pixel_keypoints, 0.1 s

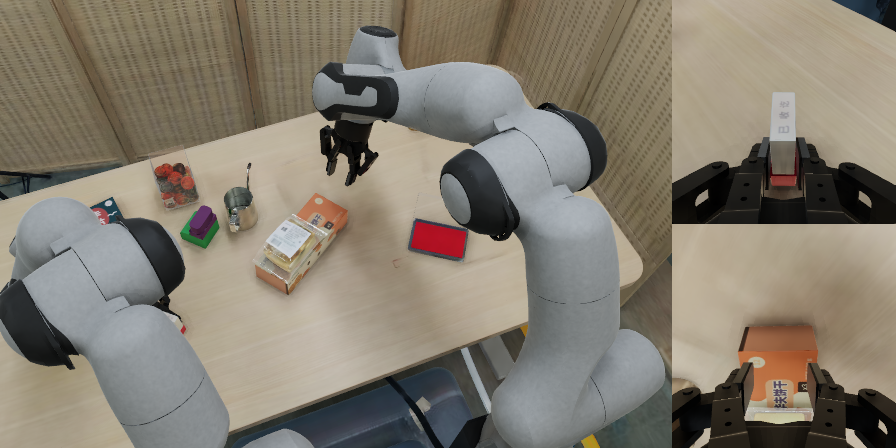R 11 -110 1348, -20 73 66, 81 50 -31, 40. L -339 204 1277, 72 56 40, -34 80 -49, 17. Camera 1219, 0 -52 -85

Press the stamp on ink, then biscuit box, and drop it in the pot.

R517355500494414500516434500 L281595482330648486334635479
